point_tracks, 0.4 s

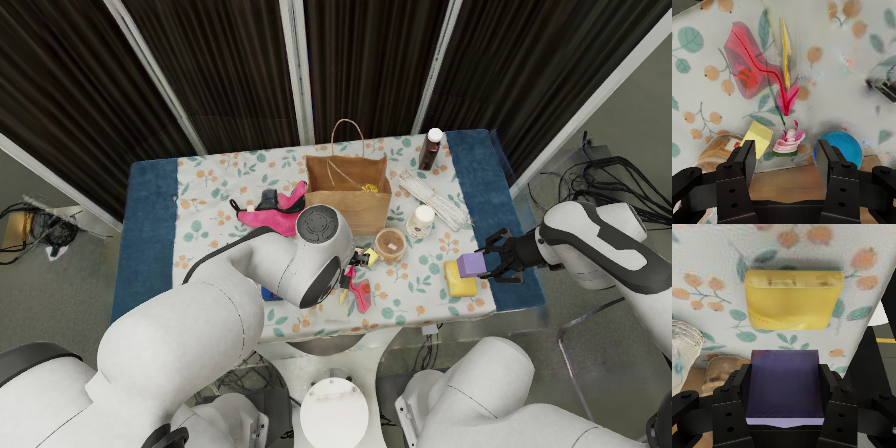R 367 101 950, -62 34 71, 9 93 -36, 45. L 21 87 927, 16 27 95, -96 -19 21, 45. Camera 1045, -2 -39 -92
0: (529.3, 250.4, 0.865)
1: (479.5, 251.7, 0.962)
2: (485.4, 276.9, 0.938)
10: (337.1, 249.7, 0.813)
11: (332.0, 256.9, 0.934)
12: (357.5, 262.6, 0.921)

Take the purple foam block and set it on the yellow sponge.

0: (528.0, 249.6, 0.868)
1: (479.8, 256.0, 0.963)
2: (485.1, 275.0, 0.943)
10: (346.6, 258.9, 0.856)
11: (345.4, 256.4, 0.980)
12: (364.0, 273.1, 0.961)
